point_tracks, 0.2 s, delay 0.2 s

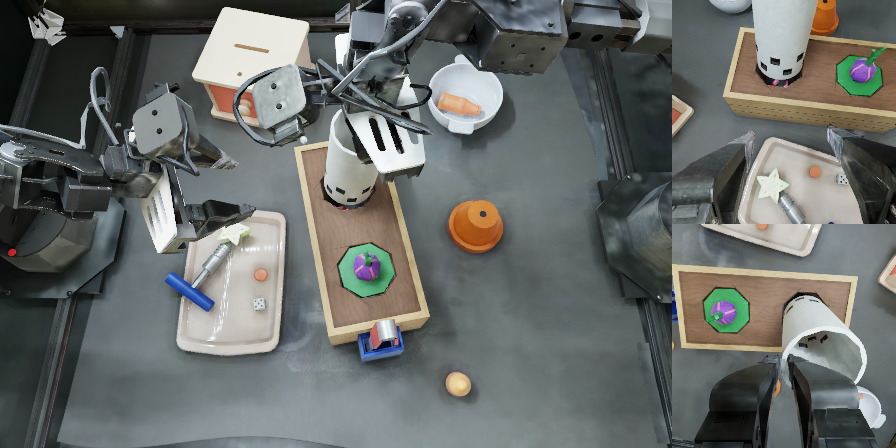R 36 -79 523, -8 36 93, -25 -91 33, 5. L -118 -43 559, 74 -1 68, 35 86 -36, 57. Camera 696, -4 -37 -93
0: (388.8, 84.4, 0.412)
1: (371.8, 162.8, 0.519)
2: (365.8, 143.8, 0.527)
10: (132.9, 183.1, 0.478)
11: (245.8, 215.8, 0.545)
12: (228.2, 161.4, 0.573)

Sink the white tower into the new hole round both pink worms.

0: (386.9, 82.8, 0.414)
1: (367.9, 159.5, 0.521)
2: (363.1, 144.1, 0.528)
10: (132.7, 183.4, 0.478)
11: (245.7, 217.0, 0.544)
12: (228.1, 161.7, 0.573)
